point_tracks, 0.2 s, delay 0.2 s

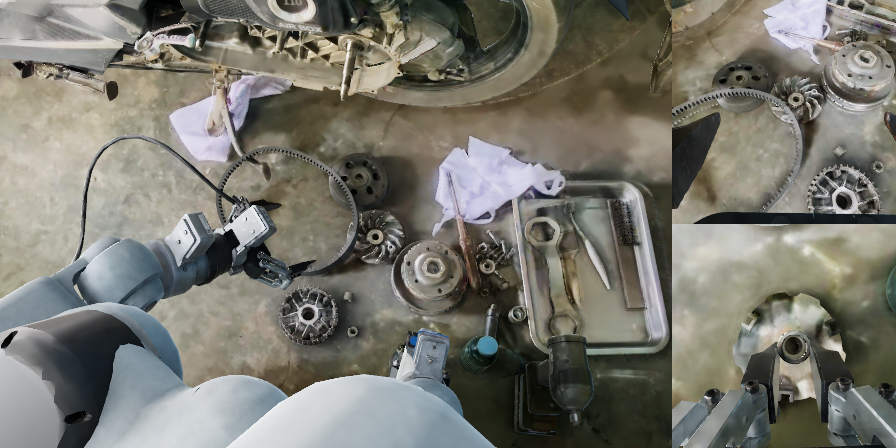R 135 235 1165, 9 -2 100, 97 22 -9, 20. L -57 13 1039, 67 -18 72, 52 80 -29, 101. Camera 1208, 0 -35 -94
0: (418.8, 382.0, 1.045)
1: (405.3, 361.8, 1.166)
2: (428.7, 367.4, 1.163)
10: (235.2, 249.5, 0.953)
11: (318.9, 266.4, 1.021)
12: (277.6, 200.8, 1.057)

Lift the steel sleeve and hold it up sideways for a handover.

0: (427.2, 378.4, 1.009)
1: (410.5, 356.9, 1.129)
2: (422.4, 360.1, 1.129)
